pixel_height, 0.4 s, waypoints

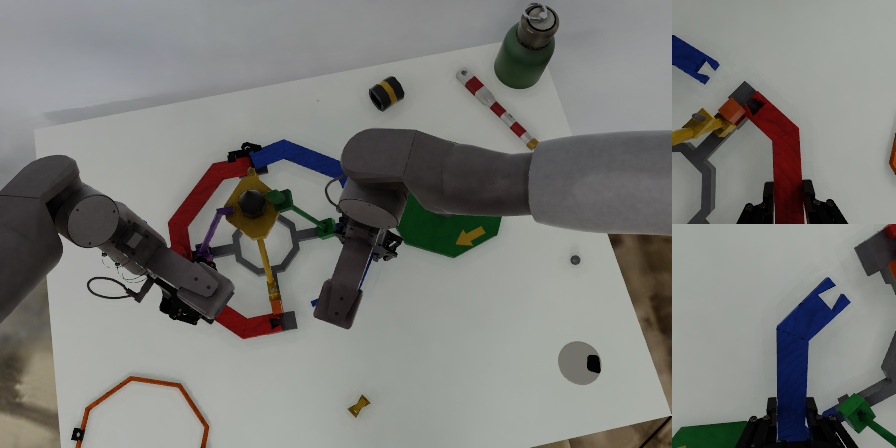R 42 929 268, 0 100 0, -93 0 38, 26. L -170 929 186, 42 87 -27, -55 0 -84, 26. Camera 960, 0 95 31, 100 0 0

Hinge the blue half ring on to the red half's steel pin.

R366249035500500500474 L212307031500500500474
